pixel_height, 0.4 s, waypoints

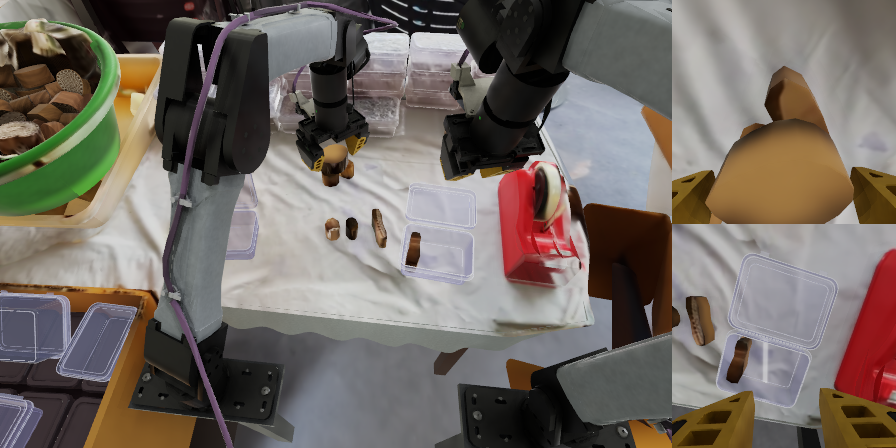R 168 372 347, -2 97 23, 99 0 10, 32. L -28 491 507, 0 100 -1, 84 1 55, 69. Camera 548, -4 82 58, 100 5 0

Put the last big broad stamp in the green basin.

R397198097486496501496 L333151071503500498454
